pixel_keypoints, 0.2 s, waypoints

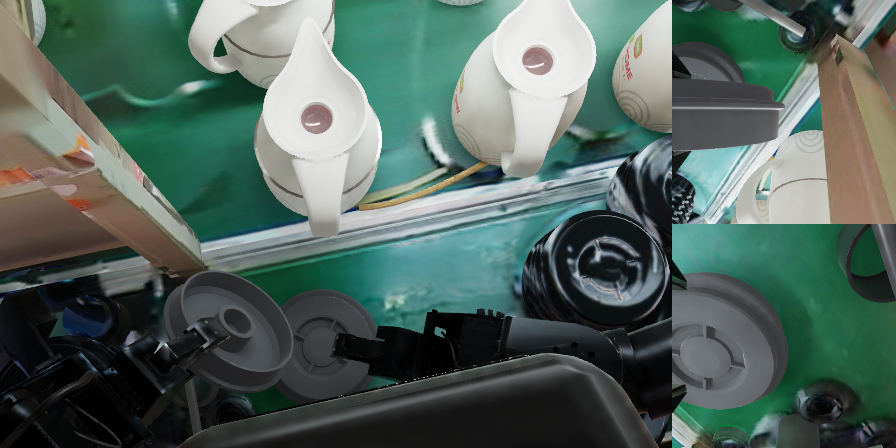R 31 156 846, -52 9 85, -82 -32 -47, 64. L -138 128 723, 43 -22 87, 57 -69 -45, 42. Camera 938, 0 -24 -97

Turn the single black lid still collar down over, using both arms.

R585708531552709525500685530 L286759500372675513363692487
